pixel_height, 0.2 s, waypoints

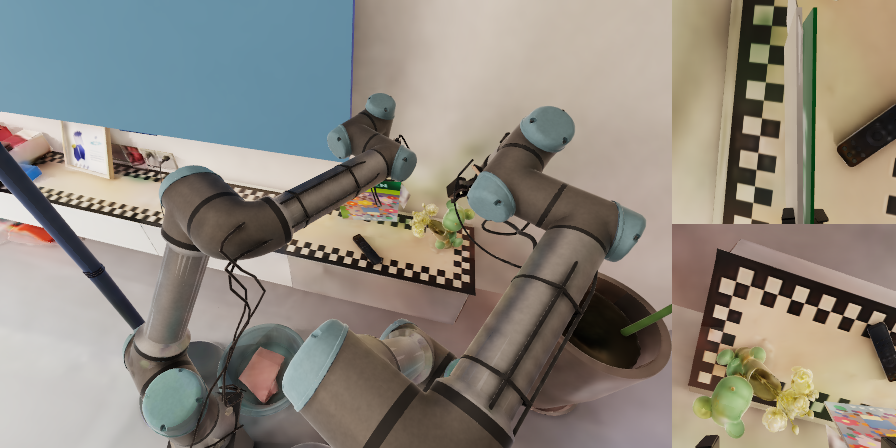R 326 546 617, -2 88 47, -100 0 -5, 87. L 95 693 862, -5 97 22, -14 21 -97, 8. Camera 951, 0 72 70, 100 0 0

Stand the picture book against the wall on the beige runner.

R470199405500500500501 L370182254503512506492
